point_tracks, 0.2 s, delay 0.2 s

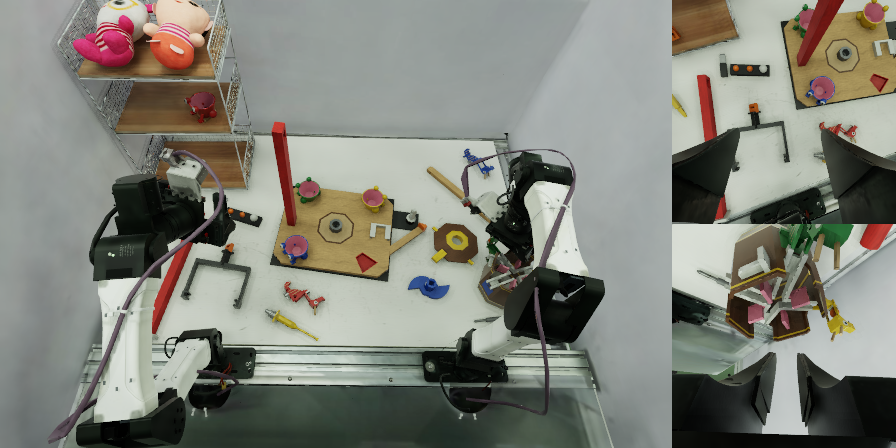R 441 66 858, 21 54 81, 71 -66 26, 21. L -257 -12 763, 30 -36 88, 95 23 -23, 86. Camera 953, 3 -51 -86
0: (536.7, 224.3, 0.761)
1: (519.7, 258.2, 0.853)
2: (529.9, 246.2, 0.864)
10: (172.2, 241.5, 0.657)
11: (234.9, 224.4, 0.751)
12: (190.4, 212.6, 0.775)

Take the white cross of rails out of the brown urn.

0: (541.9, 237.7, 0.781)
1: (528.5, 273.5, 0.865)
2: (531.8, 259.2, 0.884)
10: (172.3, 241.5, 0.657)
11: (235.0, 224.4, 0.751)
12: (190.5, 212.6, 0.775)
